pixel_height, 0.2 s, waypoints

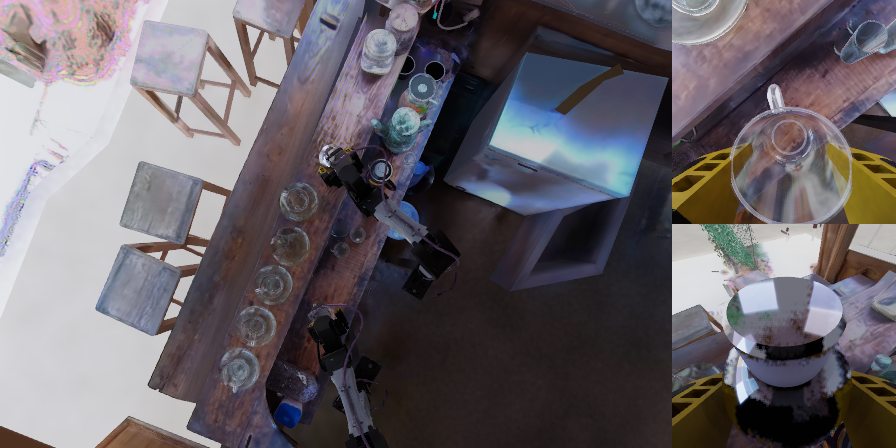R -5 1314 283, -47 56 68, 81 -4 58, 83. L -36 1410 -251, -18 92 35, 88 -1 48, 75. Camera 1590, 0 100 6, 100 0 0

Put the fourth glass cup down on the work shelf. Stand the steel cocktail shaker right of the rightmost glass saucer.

R326158291507484511493 L328321147501500501494
